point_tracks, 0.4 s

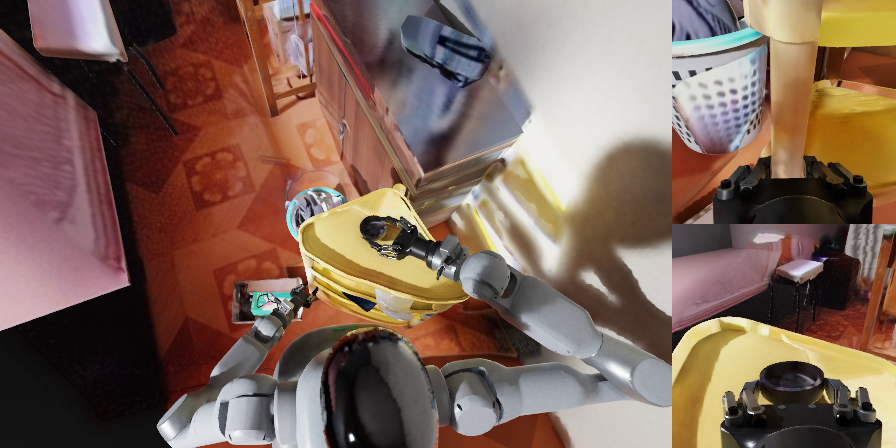R 94 11 931, -74 -33 59, 57 -77 30, 68. L -82 238 1430, 48 -39 78, 80 56 -21, 31. Camera 1559, 0 -36 -93
0: (412.6, 245.3, 0.861)
1: (363.0, 241.7, 0.918)
2: (381.4, 215.5, 0.944)
10: (298.2, 301.0, 1.336)
11: (320.3, 287.7, 1.425)
12: (310.2, 280.2, 1.435)

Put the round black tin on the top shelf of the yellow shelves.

0: (412.3, 245.7, 0.862)
1: (360.5, 245.6, 0.916)
2: (383.4, 213.0, 0.949)
10: (298.2, 300.9, 1.336)
11: (317.3, 285.5, 1.428)
12: (313.3, 282.5, 1.432)
